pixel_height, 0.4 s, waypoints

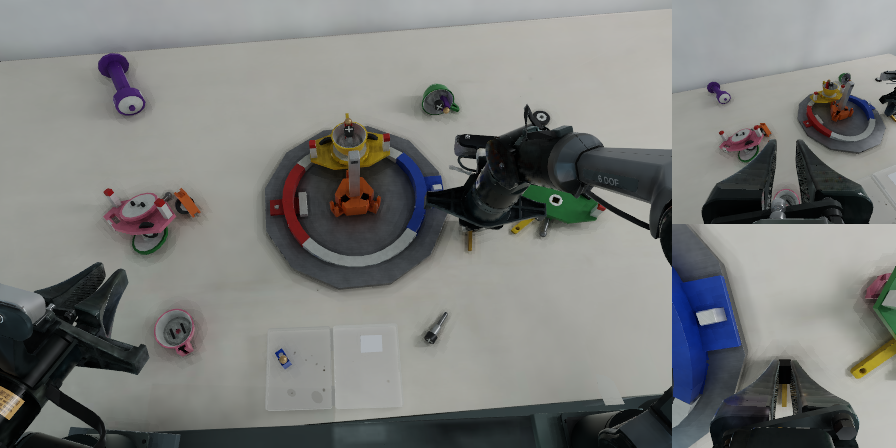R 182 680 325, -3 99 10, 99 4 -11, 12. L -252 459 162, 24 41 88, 96 3 -27, 21. Camera 695, -4 90 43, 100 4 0

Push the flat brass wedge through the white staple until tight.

R474217037500500501488 L105280237500500500500
